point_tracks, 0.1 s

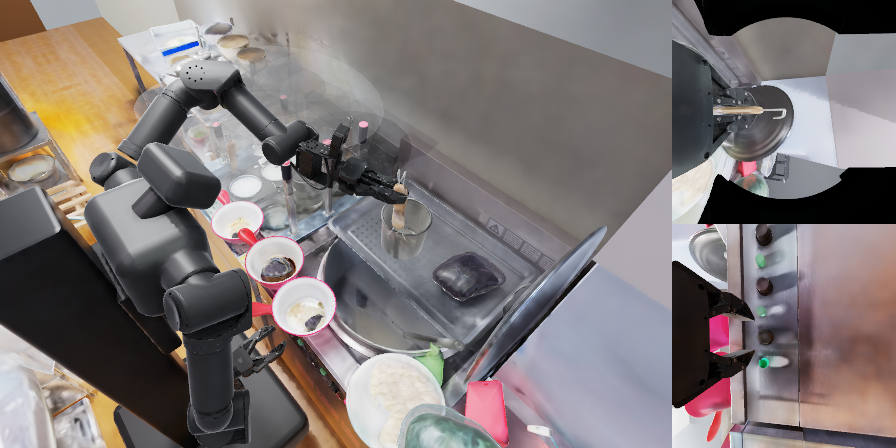R -187 355 1209, 76 -50 41, -64 -59 49, 59. L 158 -68 891, 90 38 -20, -42 69 -59, 14. Camera 1078, 0 -66 -76
0: (245.7, 358.6, 1.160)
1: (285.0, 343.6, 1.190)
2: (271.0, 325.7, 1.228)
10: (356.3, 177.4, 0.915)
11: (400.4, 200.1, 0.881)
12: (404.9, 190.8, 0.901)

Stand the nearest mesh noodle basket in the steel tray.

0: (245.6, 358.7, 1.160)
1: (285.0, 343.8, 1.189)
2: (270.9, 325.7, 1.229)
10: (361.7, 186.7, 0.939)
11: (405.5, 207.5, 0.907)
12: (408.2, 202.0, 0.919)
